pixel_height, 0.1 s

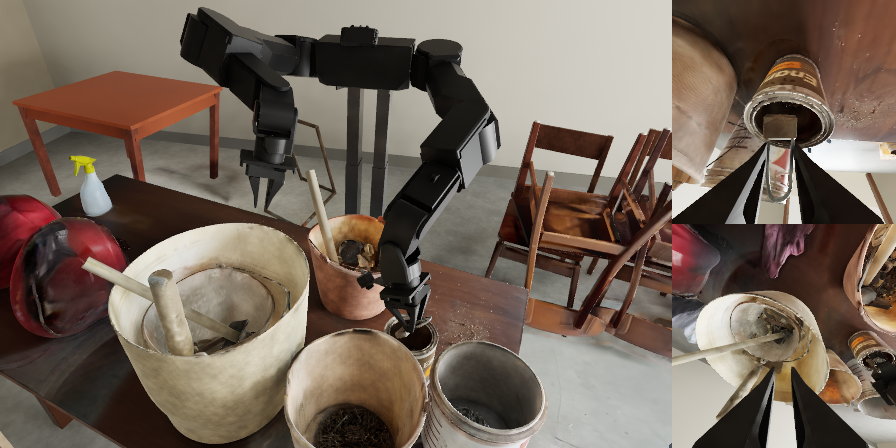R -144 426 697, -22 96 -16, 96 24 16, 18. L 153 640 584, 21 93 -30, 55 14 82, 30. Camera 798, 0 56 83, 100 0 0

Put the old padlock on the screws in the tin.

R262202372500500500501 L411331135500500499470
